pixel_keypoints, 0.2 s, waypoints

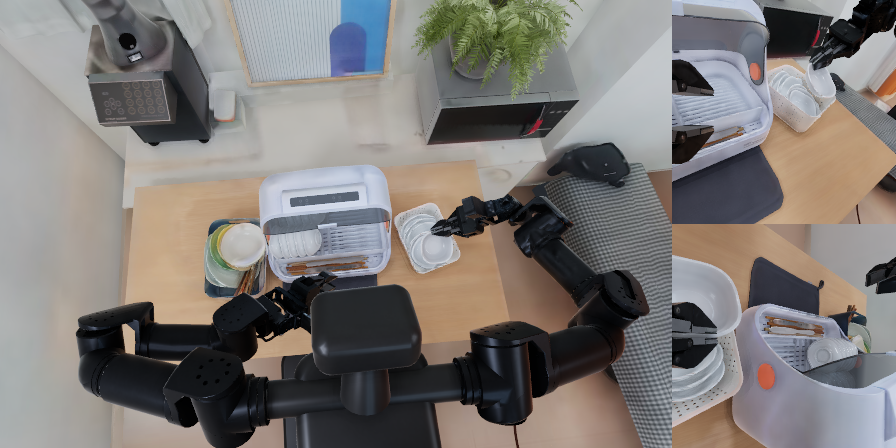R 290 20 1168, -77 30 57, -14 -94 31, 4. L -17 150 1067, 62 -26 74, -17 88 45, 27. Camera 1294, -2 -32 -95

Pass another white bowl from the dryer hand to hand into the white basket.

R642489501603512503601505500 L462613500492599501495573498
